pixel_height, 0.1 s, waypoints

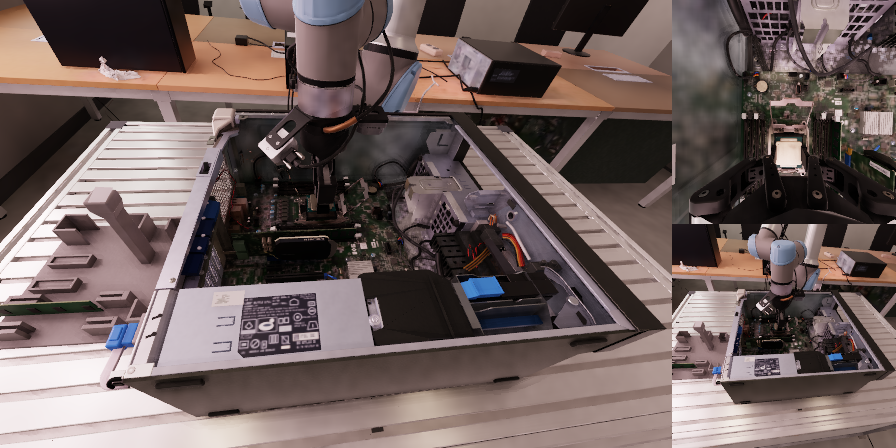R -3 338 375, 0 100 0, 13 0 -99, 43. Camera 389, 5 73 68, 100 -7 0

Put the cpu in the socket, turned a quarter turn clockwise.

R321201043499501500460
